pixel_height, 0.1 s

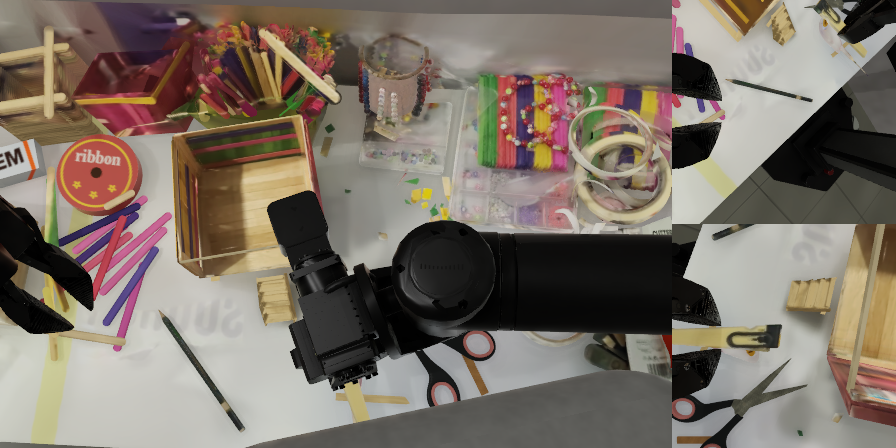R 7 831 82, 3 100 -2, 94 -2 34, 23. L -273 765 124, 37 87 -34, -69 0 -73, 21. Camera 897, 0 96 28, 100 0 0

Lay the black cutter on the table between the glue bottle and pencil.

R306385046500518502477 L074312132500500500501
